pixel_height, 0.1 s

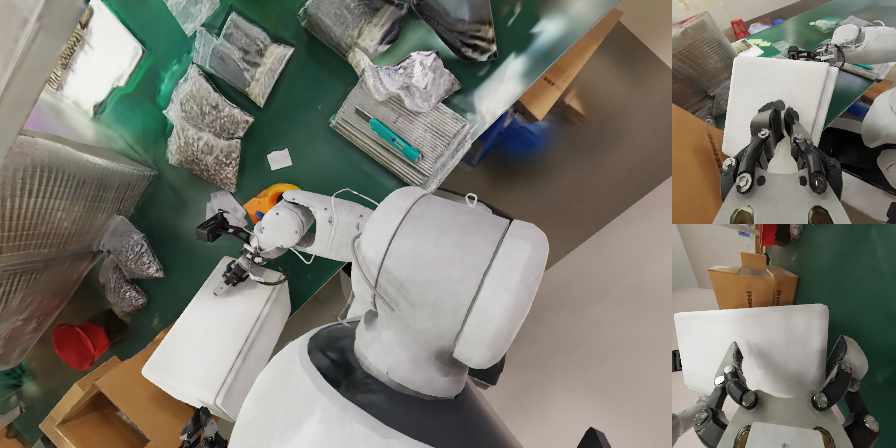R -375 602 -232, -74 28 -62, 9 94 32, 118. L -357 442 -453, -16 24 96, 98 11 14, 0. Camera 749, -20 97 -16, 98 20 0

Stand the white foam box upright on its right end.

R234274137502499500498 L205406305494509498500
